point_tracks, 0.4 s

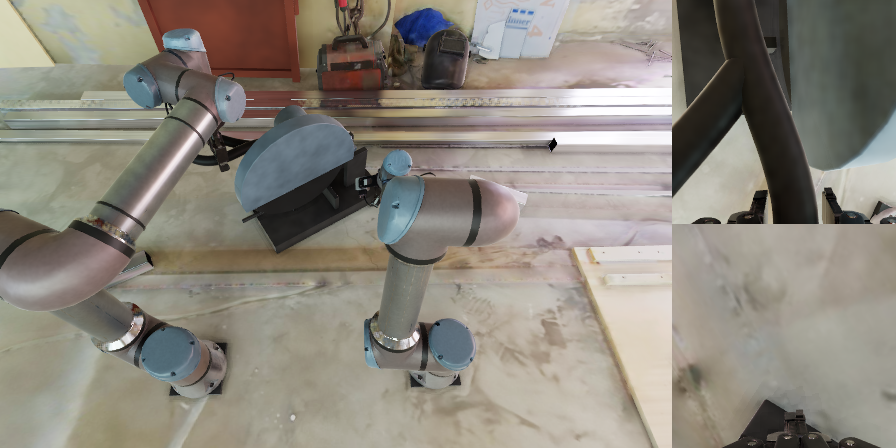R 153 -95 1281, -6 24 97, -50 83 -24, 0. L -305 -162 954, 3 71 71, 48 61 -63, 40. Camera 1084, 1 -52 -85
0: (385.4, 186.0, 1.165)
1: (380.0, 195.2, 1.283)
2: (377.4, 199.8, 1.278)
10: (209.0, 122.6, 0.869)
11: (224.8, 169.2, 0.935)
12: (218.6, 157.8, 0.973)

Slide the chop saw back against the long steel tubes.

0: (384.9, 182.5, 1.171)
1: (379.3, 191.6, 1.290)
2: (376.6, 196.0, 1.285)
10: (209.9, 125.8, 0.861)
11: (227.3, 172.2, 0.927)
12: (220.1, 161.2, 0.965)
